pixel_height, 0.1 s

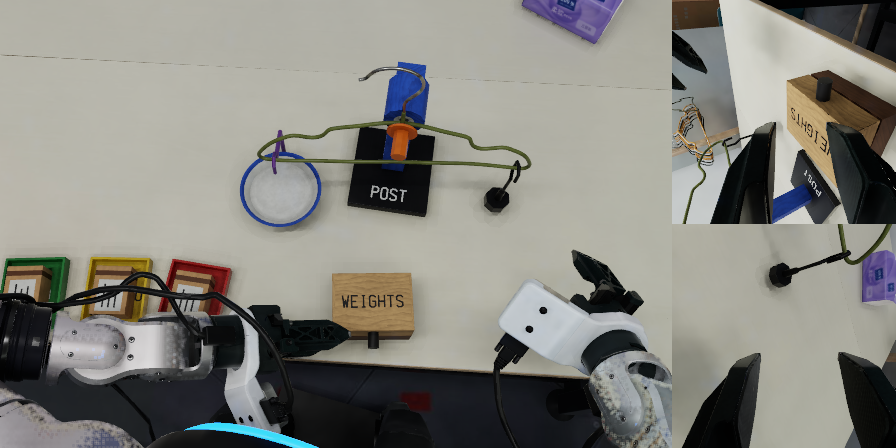R 225 573 160, -2 63 78, 41 -71 58, 45. L -4 618 108, 86 49 12, -49 87 -4, 29. Camera 712, 0 94 35, 100 0 0

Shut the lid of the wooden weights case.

R565277139500500500501 L335344097498502499501
